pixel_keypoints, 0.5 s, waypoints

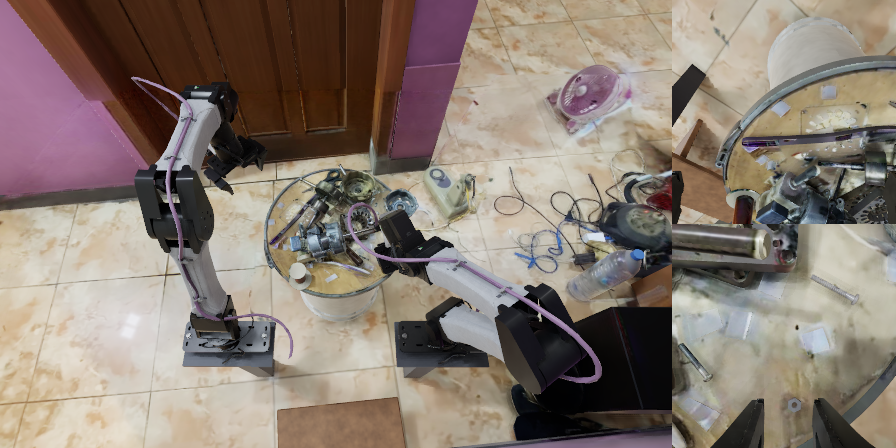R 132 68 981, -15 1 99, 93 -34 14, 21. L -223 -111 959, 15 52 84, 69 -66 29, 89. Camera 968, -2 -45 -89

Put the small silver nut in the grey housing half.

R569547501548546502560539501 L391382500427411501391455499
